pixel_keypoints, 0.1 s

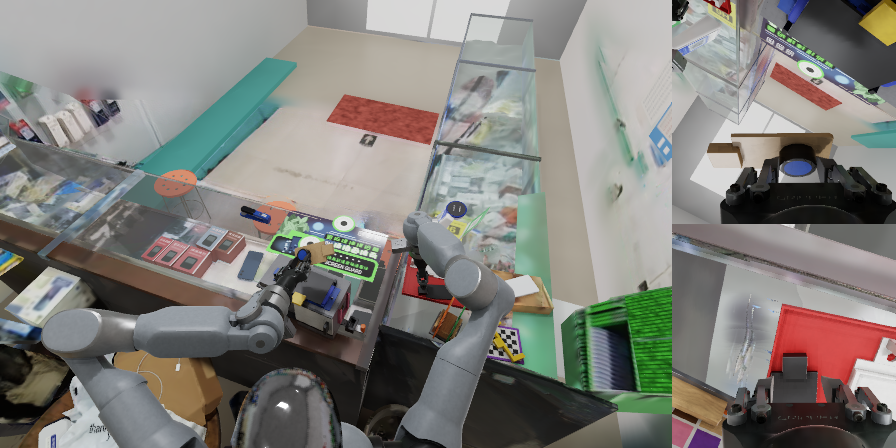R 311 211 1285, 21 67 72, 6 -74 67, 49. L -93 95 1027, 25 -45 86, -89 25 39, 38. Camera 1154, 1 -67 -74

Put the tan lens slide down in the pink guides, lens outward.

R584558500587602497585573503 L453585498463550493472547503
